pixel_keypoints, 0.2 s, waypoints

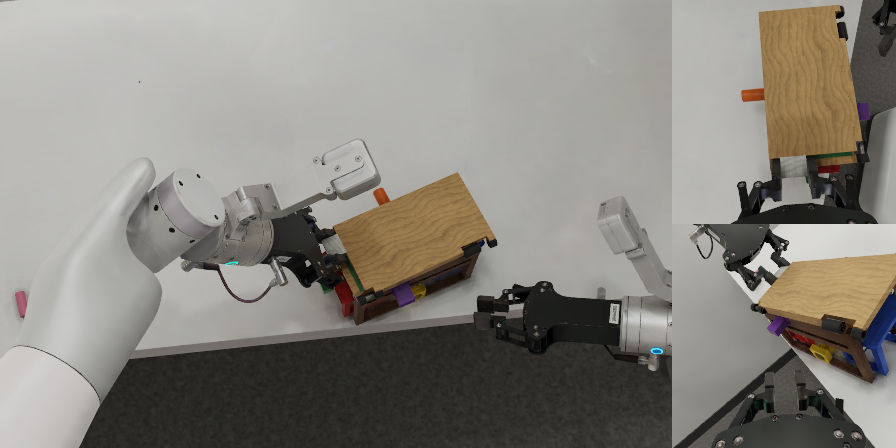R 164 95 1011, -95 -5 30, 27 -58 77, 19. L -10 26 1015, 52 10 85, 41 84 -35, 24. Camera 1060, 0 -39 -92

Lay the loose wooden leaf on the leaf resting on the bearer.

R768645500649652498655613502 L423523499493550504485526495
